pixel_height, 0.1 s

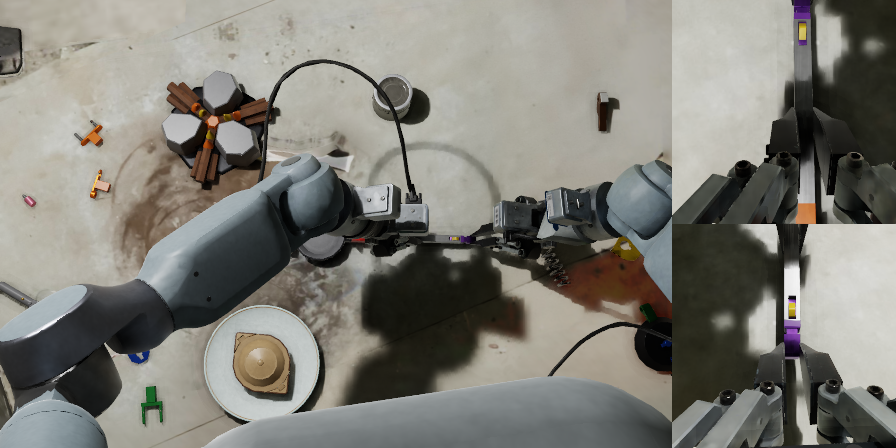R 216 1183 223, -59 81 -1, 0 1 100, 11. L 128 1185 226, 57 82 -2, -3 -1 -100, 11. Camera 1204, 0 98 20, 100 0 0

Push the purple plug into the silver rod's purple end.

R471239021500500500489 L419238019500500500489
